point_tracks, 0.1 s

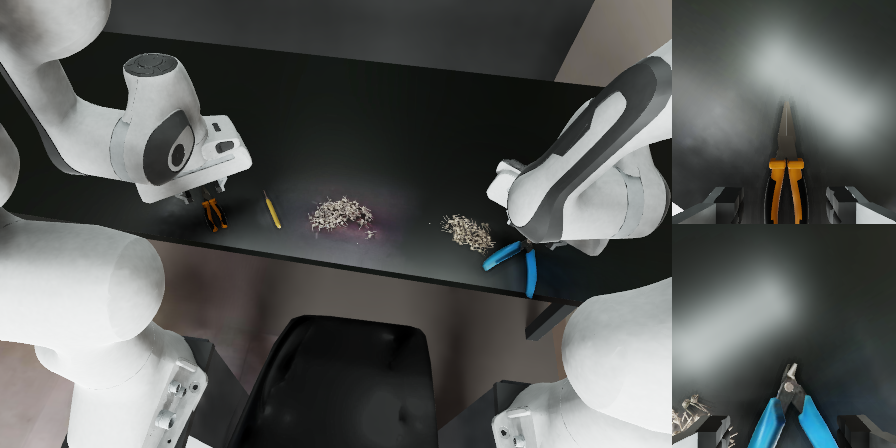R 351 12 777, 0 55 83, 77 53 -35, 60. L -251 -62 824, -1 55 84, 90 -37 25, 47. Camera 707, 0 -55 -83
0: (562.3, 189.5, 0.677)
1: (512.4, 219.1, 0.791)
2: (554.4, 243.3, 0.763)
10: (185.4, 147.4, 0.723)
11: (220.5, 185.2, 0.832)
12: (186.0, 197.6, 0.815)

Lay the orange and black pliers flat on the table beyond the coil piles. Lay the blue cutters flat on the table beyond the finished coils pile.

0: (561.8, 190.1, 0.678)
1: (511.7, 219.4, 0.792)
2: (554.3, 244.1, 0.764)
10: (185.9, 147.5, 0.725)
11: (220.8, 185.4, 0.833)
12: (186.3, 197.8, 0.817)
